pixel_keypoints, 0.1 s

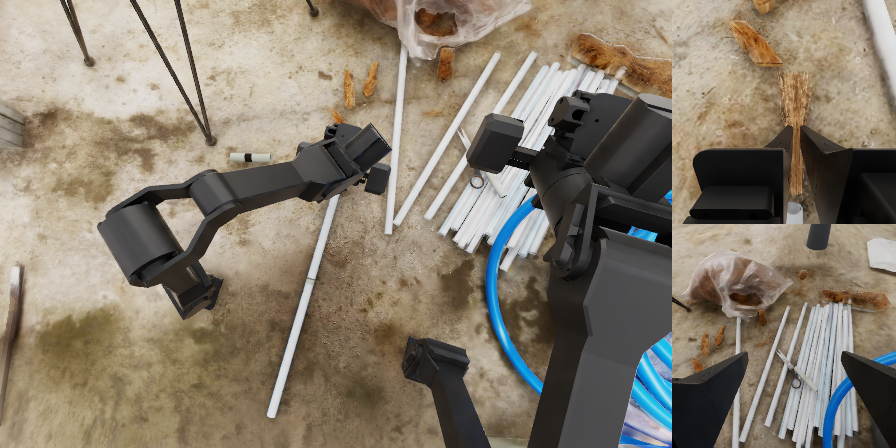R 267 -116 432, 23 -63 74, 96 28 -6, 86. L 22 -130 725, 14 -29 95, 96 28 -6, 5. Camera 707, -1 -17 -99

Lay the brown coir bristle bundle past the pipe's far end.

R730443500 L503423500514412500505410500
